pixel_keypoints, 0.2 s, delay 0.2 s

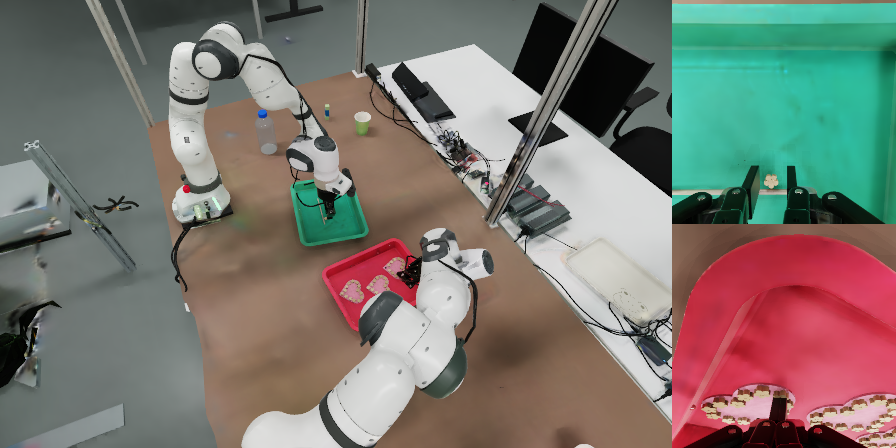R 227 177 1343, -56 21 80, -50 69 -53, 0. L -27 -40 1494, 3 61 79, 23 76 -60, 25. Camera 1196, 0 -61 -79

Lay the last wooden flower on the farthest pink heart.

R589572502565572504562583500 L490457509492495506489479510
